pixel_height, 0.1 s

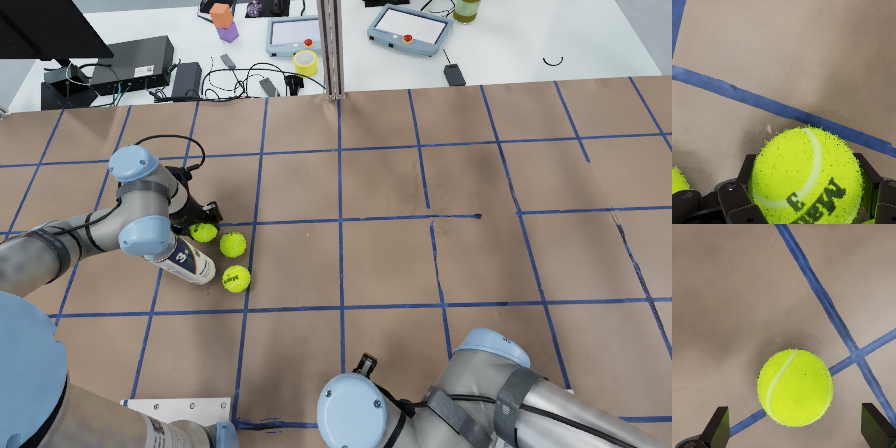R -7 702 -47, 0 100 0, -51 0 -86, 87. L -397 757 332, 0 100 -1, 93 1 38, 64. Camera 784, -5 91 41, 100 6 0

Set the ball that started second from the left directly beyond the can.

R353393065500500500501 L202228045501500500523
